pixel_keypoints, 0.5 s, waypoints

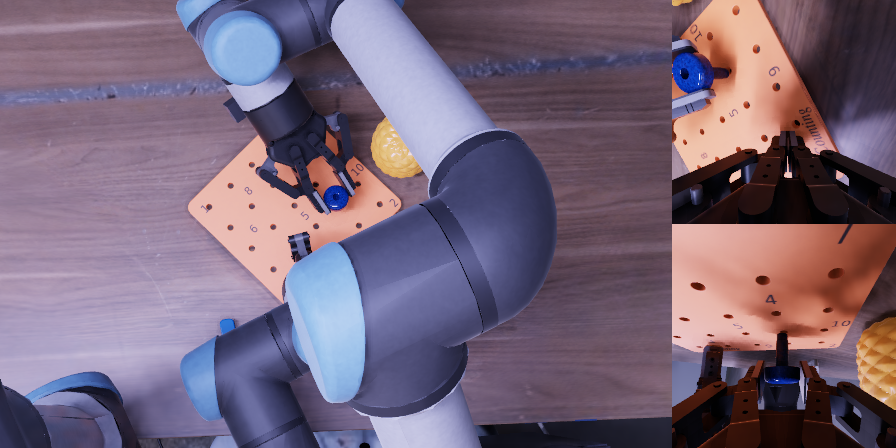R -5 -41 1229, 50 76 42, 80 -59 12, 30. L -40 59 1237, -13 -17 98, 24 95 20, 1. Camera 1257, 0 -18 -98

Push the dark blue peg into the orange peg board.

R449341504491460505504446502 L479602500471576500468558501
